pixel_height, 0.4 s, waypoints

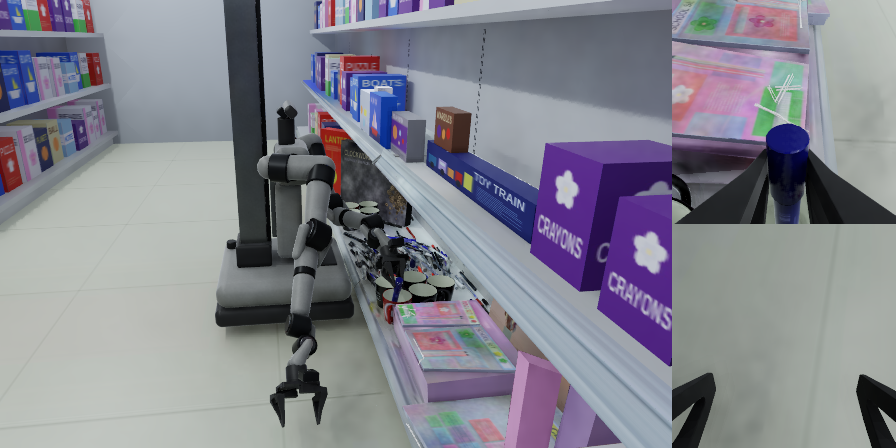R -88 897 1020, 12 65 -75, -92 -21 -33, 89. L 191 706 1399, 16 47 -87, -98 0 -18, 22. Base. Camera 850, 0 34 94, 100 0 0

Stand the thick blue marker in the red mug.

L398287132500500500478 B500500500
